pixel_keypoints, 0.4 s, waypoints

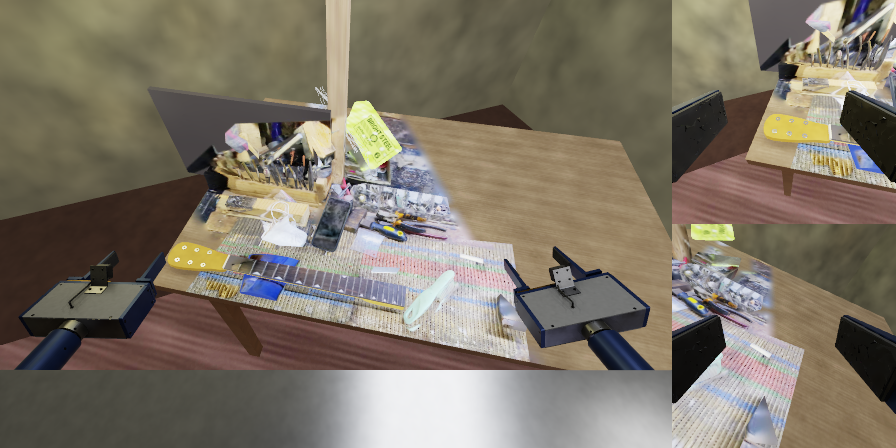R 392 75 637, -1 -50 86, 95 -27 -15, 86. L -396 73 635, 0 -50 86, 100 3 1, 86. Base. Camera 761, 0 -61 -79

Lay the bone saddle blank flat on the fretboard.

R734620500668566500723546500 L263619500329556500275554500 B520504522
